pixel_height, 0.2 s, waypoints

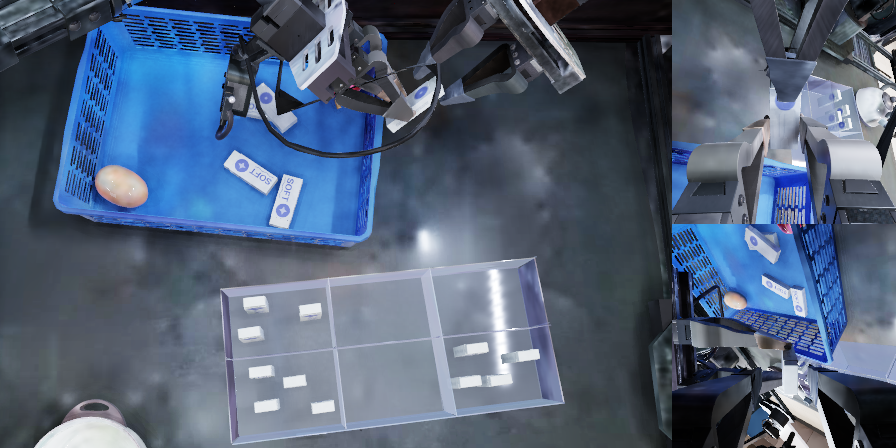R 116 542 274, -69 66 -29, 71 58 -39, 31. L 84 562 258, 71 58 -40, 1 -58 -81, 19. Camera 729, 4 97 24, 100 -4 0

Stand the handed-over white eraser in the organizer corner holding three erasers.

R436081186500499500499 L401102172500500499481
